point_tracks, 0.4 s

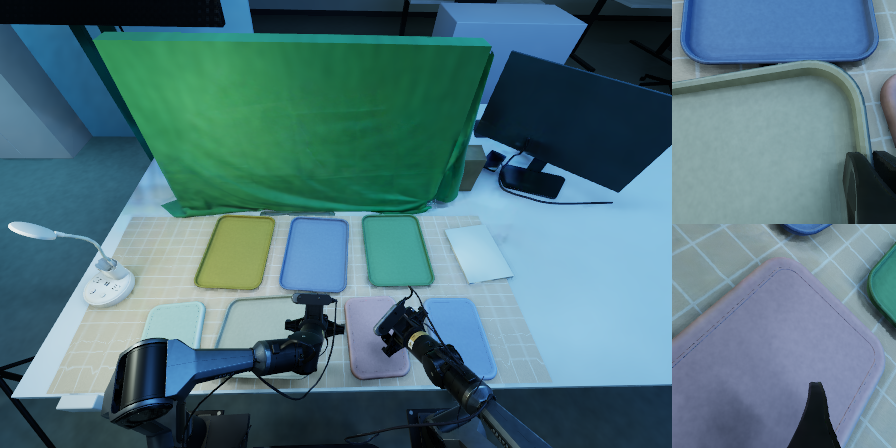R 152 260 776, -26 -7 96, 70 -69 14, 58. L -48 251 767, 5 2 100, 100 6 -5, 8. Camera 870, 2 -63 -78
0: (415.4, 340.0, 0.661)
1: (382.2, 330.6, 0.771)
2: (401.7, 309.2, 0.782)
10: (312.2, 333.7, 0.647)
11: (323.4, 317.7, 0.766)
12: (313.1, 316.9, 0.768)

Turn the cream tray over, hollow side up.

0: (416.9, 332.2, 0.671)
1: (384.0, 328.3, 0.778)
2: (405.1, 310.5, 0.797)
10: (324.7, 339.3, 0.684)
11: (330.1, 322.6, 0.804)
12: (323.0, 322.1, 0.804)
